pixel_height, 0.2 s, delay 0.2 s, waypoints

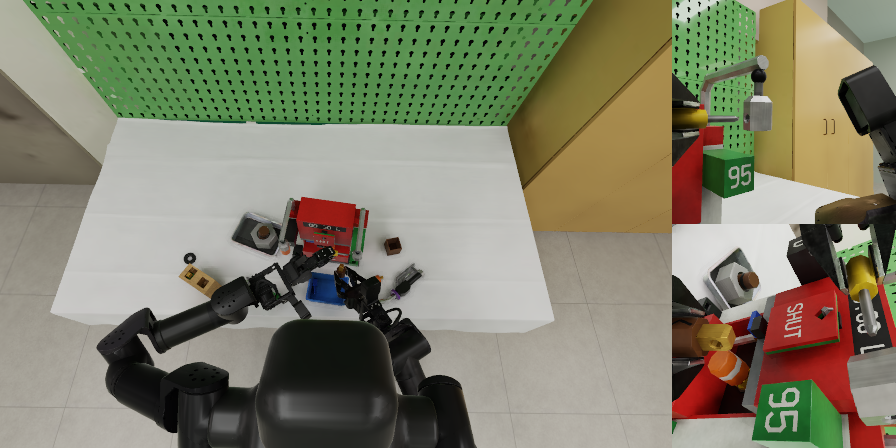R 34 1055 310, -50 32 80, 87 20 46, 28. L -3 930 334, 85 -1 52, 2 100 0, 15. Camera 1249, 2 91 42, 100 -2 0

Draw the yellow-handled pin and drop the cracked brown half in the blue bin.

R332281144484503499472 L330253320501501501485
